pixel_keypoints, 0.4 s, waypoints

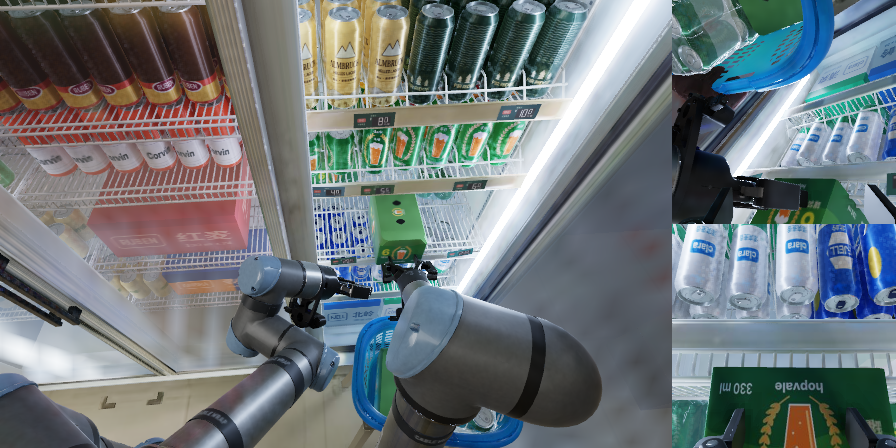R 186 99 989, -5 -40 92, -100 5 -3, 70. L 51 155 867, 64 20 74, -73 -15 67, 87. Camera 890, 0 -60 -80

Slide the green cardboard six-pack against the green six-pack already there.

R574571516578538514550540515 L486591501504591500536610499
